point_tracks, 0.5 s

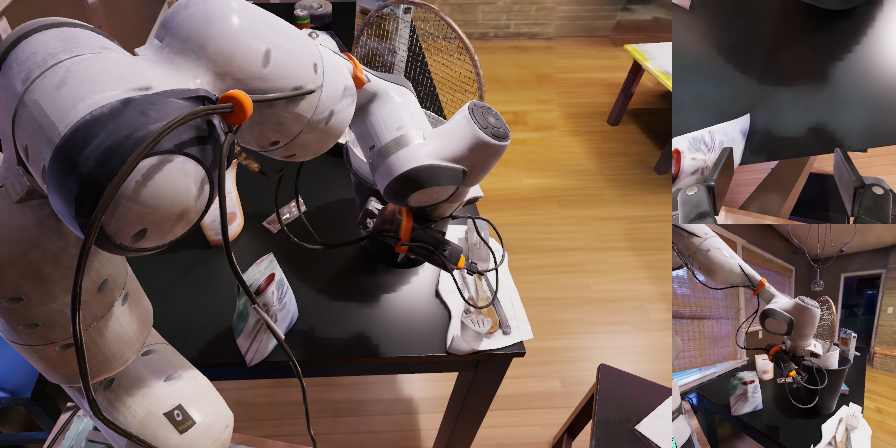R 84 44 912, -32 51 80, 90 43 8, 71. Camera 903, 0 -70 -71
0: (412.3, 213.1, 0.816)
1: (360.3, 237.7, 0.908)
2: (405.5, 259.3, 0.916)

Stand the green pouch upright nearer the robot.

0: (283.6, 192.8, 0.763)
1: (261.5, 231.7, 0.866)
2: (306.3, 254.6, 0.841)
